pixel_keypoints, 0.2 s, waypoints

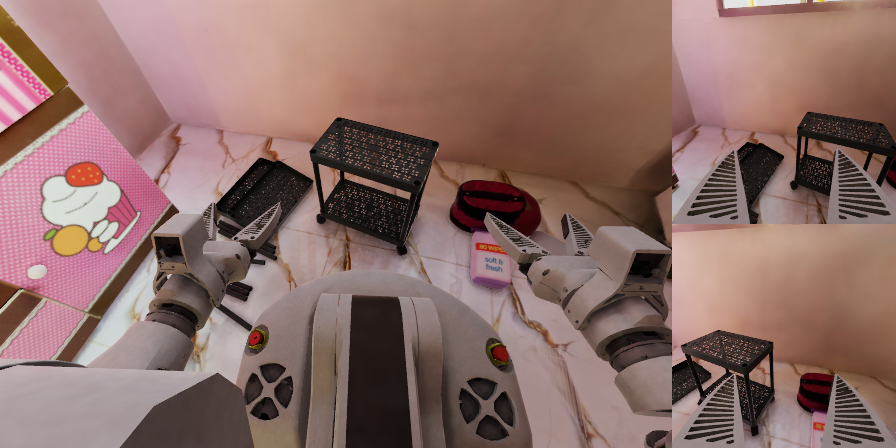R 340 -7 481, 9 -57 82, 99 1 -10, 119. L -175 -29 523, 9 -60 80, 99 2 -10, 119. Base. Head 5 55. Camera 950, -6 -57 -82

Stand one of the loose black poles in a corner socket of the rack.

R730565500651494500730495501 L383540500 B509505490
